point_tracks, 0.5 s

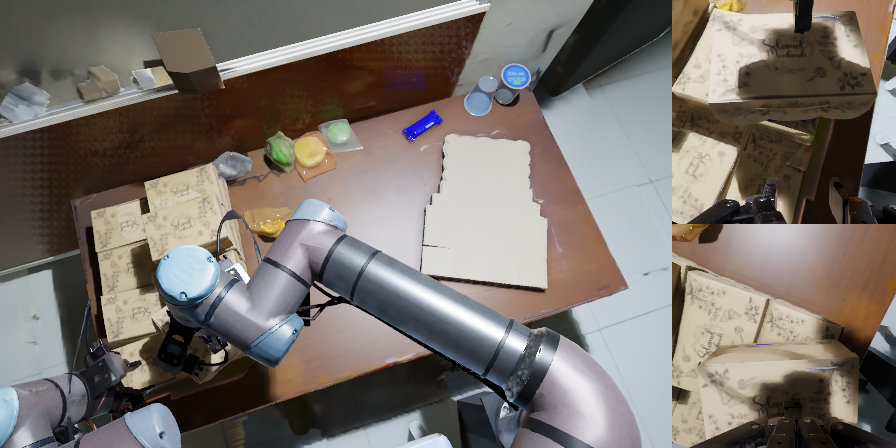R -239 189 887, -18 42 89, 61 76 -23, 0. L -357 282 898, 24 12 96, 57 78 -24, 45. Camera 1146, 0 -30 -95
0: (198.8, 312.1, 0.780)
1: (200.2, 324.7, 0.889)
2: (206.2, 333.7, 0.884)
10: (92.7, 392.3, 0.783)
11: (148.6, 394.2, 0.890)
12: (131.6, 363.4, 0.906)

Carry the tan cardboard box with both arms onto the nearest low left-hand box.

0: (221.0, 297.7, 0.795)
1: (219.9, 312.9, 0.903)
2: (226.4, 321.4, 0.899)
10: (111.3, 388.1, 0.788)
11: (165.0, 388.9, 0.897)
12: (146.2, 359.7, 0.912)
